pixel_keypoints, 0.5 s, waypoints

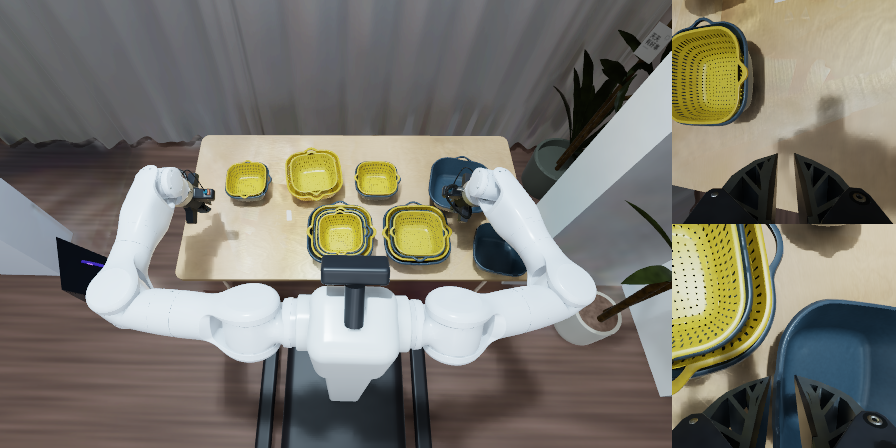R 384 -64 1299, -13 15 98, 18 -97 17, 17. L -404 -56 1259, 19 18 96, 3 98 -19, 12. Camera 1240, 0 -46 -89

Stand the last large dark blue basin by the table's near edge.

R645463496626485496628464497 L342454504363474504364463503
